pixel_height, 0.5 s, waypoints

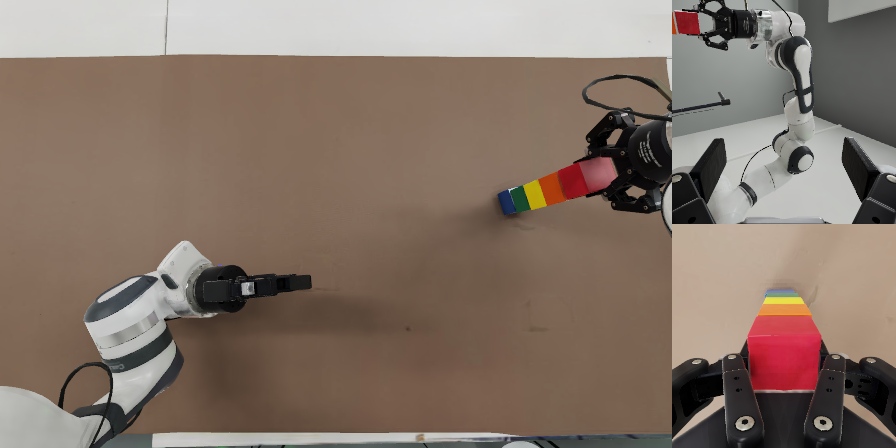R 389 528 135, 0 100 -1, 26 -1 -97, 49. L -57 513 -25, 86 -50 8, -50 -86 -4, 87. Camera 752, 1 99 12, 100 -1 0

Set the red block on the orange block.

R587178218500500499468 L293284239500500500501
